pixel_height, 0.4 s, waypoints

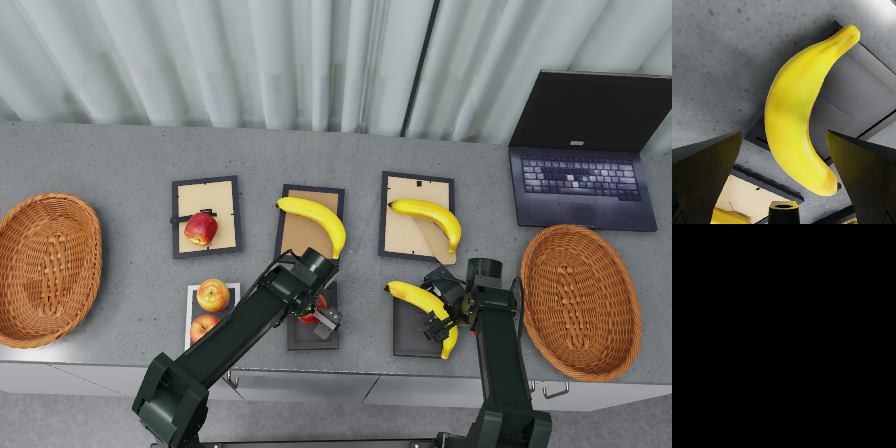R 278 1065 300, -10 97 22, -84 4 -53, 69. L -22 1054 308, 13 98 17, -80 0 60, 84. Camera 1135, 3 90 43, 100 -4 0

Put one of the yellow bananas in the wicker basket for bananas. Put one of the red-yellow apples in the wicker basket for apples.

R444316033499499498490 L311310043500500499491
